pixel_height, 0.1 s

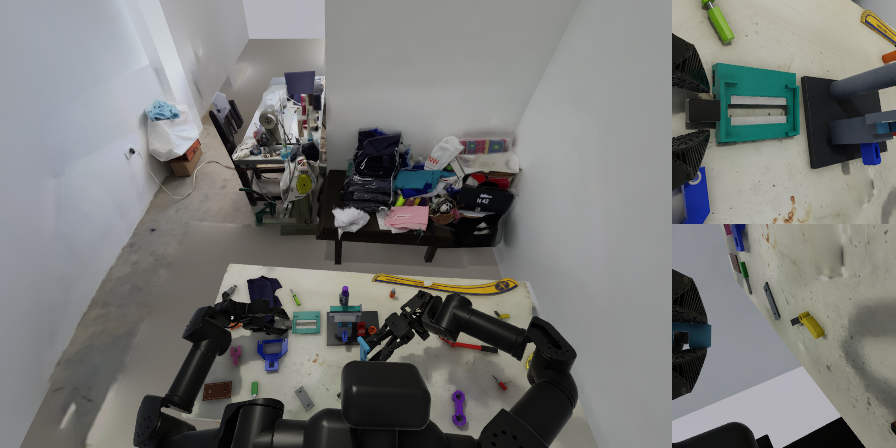R 103 1043 322, -75 35 -56, 46 -34 -82, 22. L -164 1162 481, 69 72 12, 2 15 -99, 35. Camera 1182, 1 77 63, 100 -1 0

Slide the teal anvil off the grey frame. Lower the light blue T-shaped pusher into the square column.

R366360138500500500478 L282323042504504500530
